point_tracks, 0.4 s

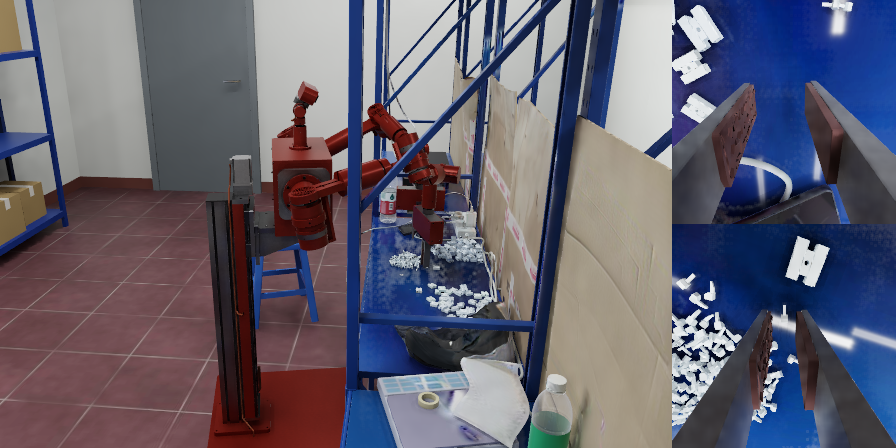R 287 123 1941, -1 94 35, 20 35 -92, 14. L 286 37 2095, -1 94 34, -100 -4 8, 28. Base. Camera 804, 0 -94 -34
0: (427.3, 227.5, 1.899)
1: (423.3, 260.1, 1.957)
2: (426.8, 264.3, 1.926)
10: (420.0, 201.6, 2.054)
11: (411.1, 234.3, 2.097)
12: (425.1, 234.8, 2.093)
base: (0.000, 0.000, 0.000)

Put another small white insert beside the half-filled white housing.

0: (427.2, 230.3, 1.903)
1: (423.4, 262.8, 1.961)
2: (426.9, 267.1, 1.930)
10: (420.0, 201.6, 2.054)
11: (411.3, 234.3, 2.096)
12: (425.0, 234.8, 2.093)
